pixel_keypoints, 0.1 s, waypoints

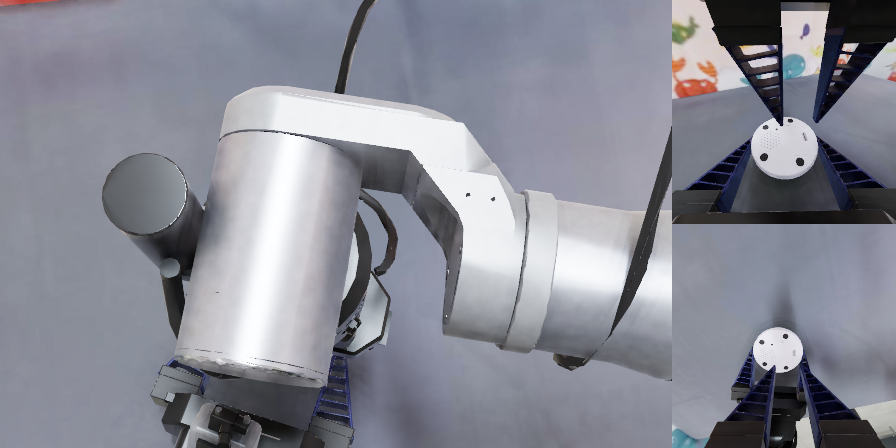R -24 74 665, 1 18 98, 98 20 -4, 37. L -40 81 711, 31 -86 40, 95 30 -7, 88. Camera 754, -1 -18 -98

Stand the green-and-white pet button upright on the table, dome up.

R466632483409632488538672485 L393867480505681482391623483
